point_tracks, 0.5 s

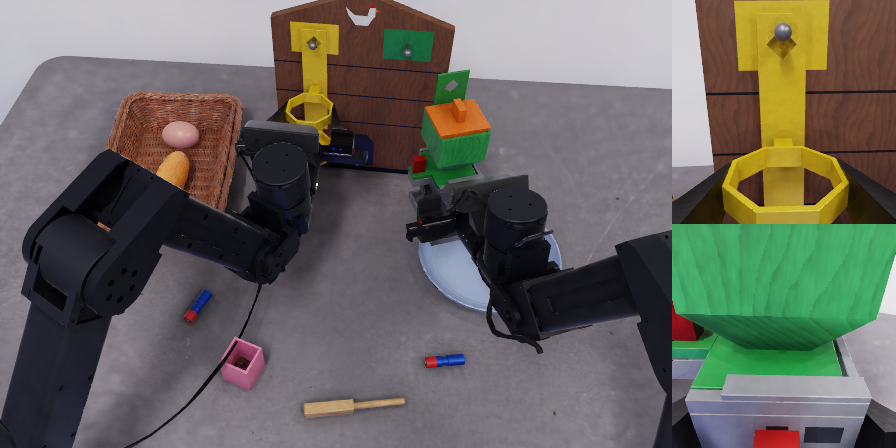R 150 -52 860, -26 -59 77, 96 -20 17, 60. L -36 -153 886, 13 -81 57, 99 10 -9, 62. Camera 743, 0 -64 -77
0: (488.6, 239.7, 0.767)
1: (420.5, 190.9, 0.853)
2: (476.8, 179.5, 0.867)
10: (295.1, 179.3, 0.817)
11: (339.2, 114.4, 0.882)
12: (280.2, 109.6, 0.890)

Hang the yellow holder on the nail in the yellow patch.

0: (488.5, 239.7, 0.767)
1: (435.3, 187.8, 0.856)
2: (462.2, 182.4, 0.863)
10: (295.3, 180.6, 0.819)
11: (326.9, 114.6, 0.886)
12: (293.3, 111.8, 0.890)
